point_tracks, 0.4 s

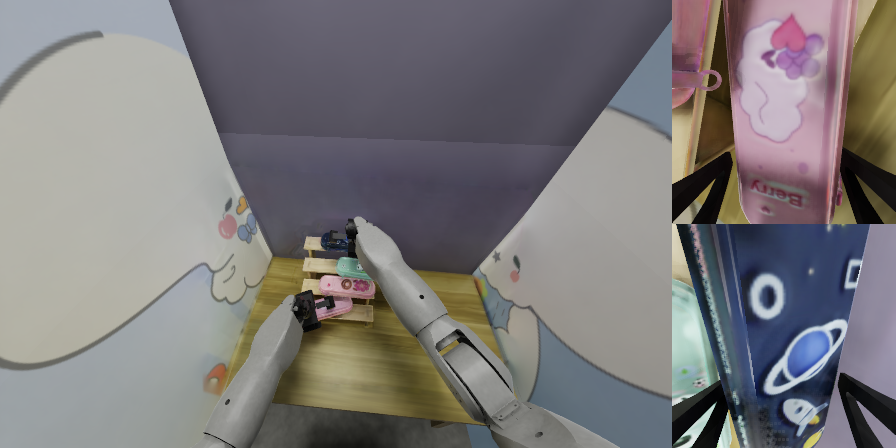R 85 75 897, 8 28 96, 8 -96 27, 88. L -93 339 881, 15 39 91, 28 86 -42, 89. Base. Camera 932, -1 -72 -69
0: (358.0, 236.1, 0.782)
1: (356.8, 256.6, 0.882)
2: (358.4, 229.7, 0.911)
10: (303.3, 309.7, 0.772)
11: (315.4, 325.9, 0.858)
12: (308.8, 297.1, 0.904)
base: (0.000, 0.000, 0.000)

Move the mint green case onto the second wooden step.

0: (357.9, 234.2, 0.768)
1: (356.4, 255.5, 0.868)
2: (358.0, 227.8, 0.898)
10: (304.1, 308.5, 0.762)
11: (316.7, 324.9, 0.848)
12: (309.8, 295.7, 0.894)
